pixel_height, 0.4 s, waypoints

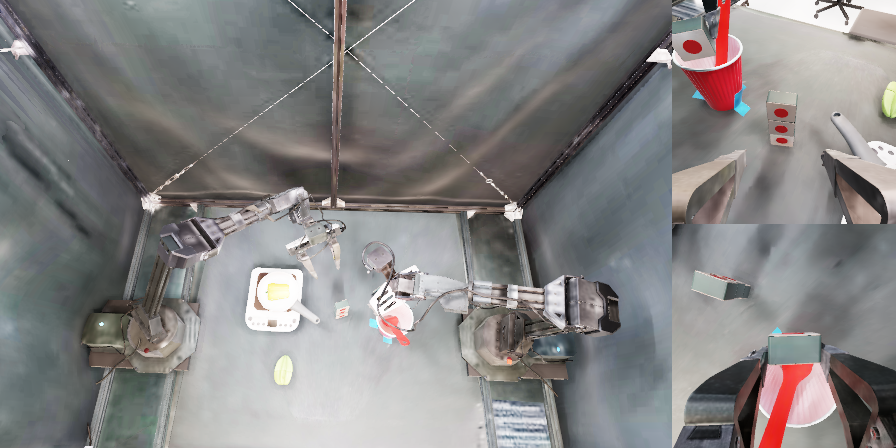R 145 1063 306, -26 95 19, 78 9 61, 35. L 0 1090 380, 36 53 -77, -90 -2 -44, 58. Camera 1234, 2 90 43, 100 -2 0

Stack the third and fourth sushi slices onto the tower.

R356310175516529499487 L327270144500500500501
